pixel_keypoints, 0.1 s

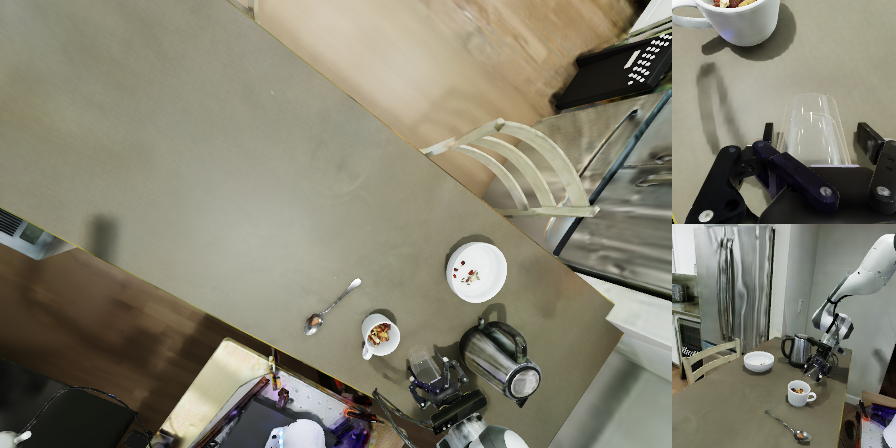R 241 379 862, -38 -57 73, 89 -45 11, 83. Camera 771, 19 14 -97

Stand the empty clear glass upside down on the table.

R613766489569718495603689497
